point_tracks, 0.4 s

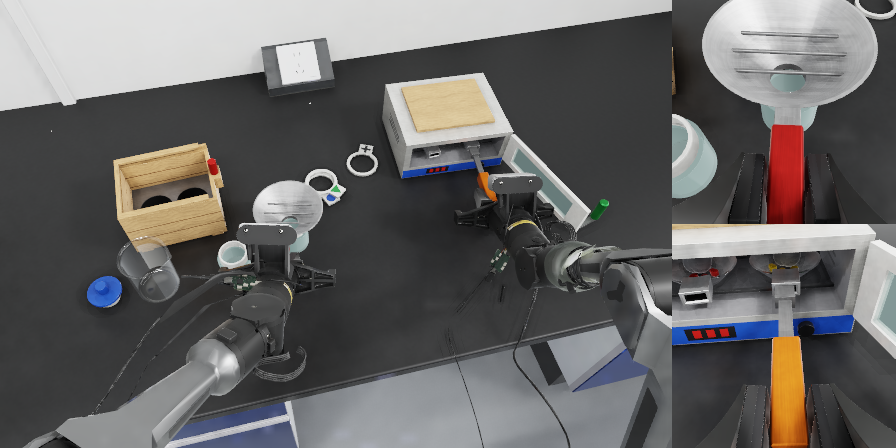R 272 -52 916, -10 -51 85, 99 -10 5, 17. L -81 55 791, 3 -29 96, 100 3 -2, 16. Camera 778, 0 -57 -82
0: (516.4, 230.3, 0.814)
1: (479.5, 195.7, 0.915)
2: (500.0, 193.7, 0.917)
10: (271.6, 293.1, 0.677)
11: (294.7, 260.3, 0.791)
12: (271.1, 259.6, 0.792)

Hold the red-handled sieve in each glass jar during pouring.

0: (513.2, 224.7, 0.821)
1: (480.8, 191.0, 0.923)
2: (493.6, 189.8, 0.925)
10: (271.7, 293.1, 0.677)
11: (289.6, 260.2, 0.791)
12: (276.6, 259.8, 0.792)
